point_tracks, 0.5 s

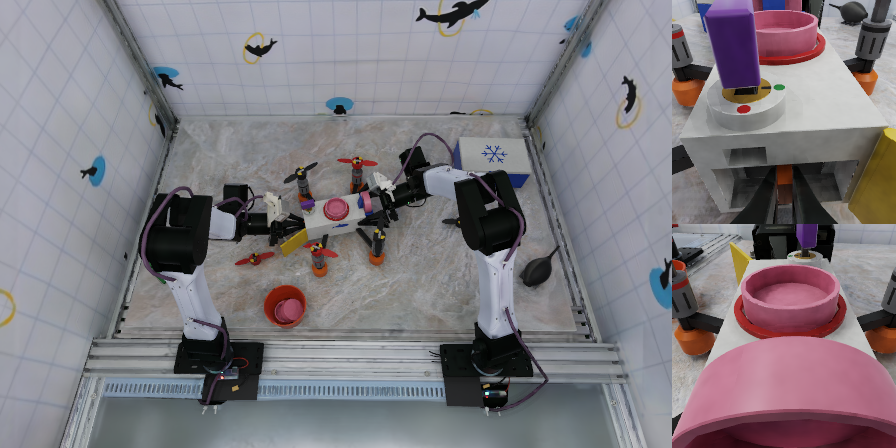R 59 -36 1016, -93 33 16, -21 -84 50, 74. L -85 -1 1019, 97 0 26, 13 85 -50, 7. Camera 950, -2 -49 -87
0: (403.2, 194.6, 0.997)
1: (363.2, 225.6, 0.993)
2: (354.6, 195.7, 1.040)
10: (256.5, 223.6, 0.989)
11: (304.0, 228.2, 1.013)
12: (303.0, 219.3, 1.026)

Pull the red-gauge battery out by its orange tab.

0: (408.8, 193.8, 0.999)
1: (366.4, 217.0, 1.005)
2: (361.8, 200.1, 1.032)
10: (233.5, 227.5, 0.985)
11: (281.6, 230.0, 1.012)
12: (280.9, 223.5, 1.023)
